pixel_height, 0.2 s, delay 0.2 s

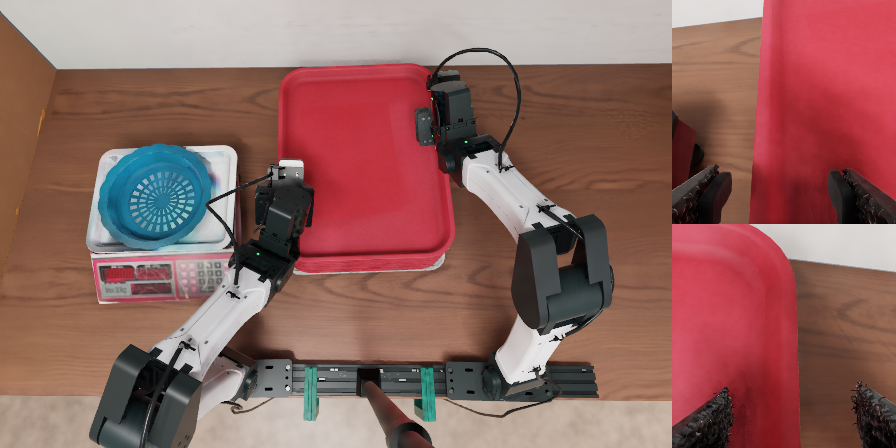R 199 766 492, 8 64 76, 98 -17 4, 54. L -115 756 331, -8 51 86, 99 15 0, 46. Camera 916, -2 95 31, 100 2 0

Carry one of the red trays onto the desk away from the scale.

R439119132498500499499 L281191140497496503501
